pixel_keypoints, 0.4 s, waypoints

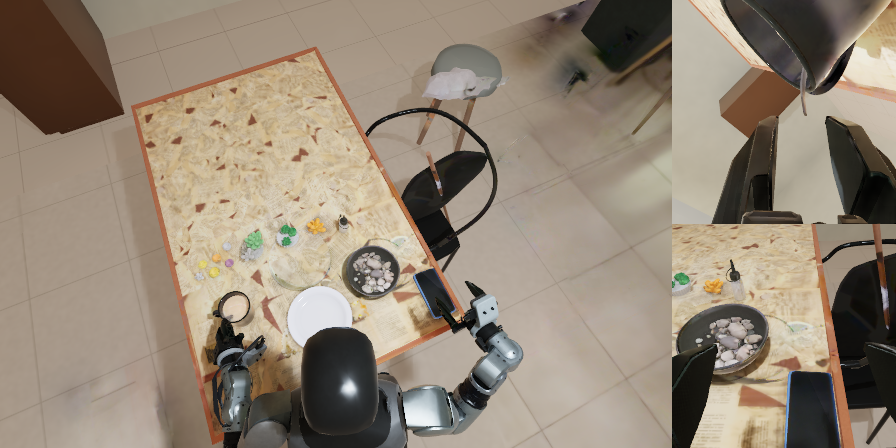R 281 164 898, -45 -64 62, 89 -38 25, 82. L -285 257 946, -42 -54 73, -44 83 35, 27. Camera 1082, 0 -43 -90

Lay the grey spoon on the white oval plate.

R652665500 L396701518384654516389636519
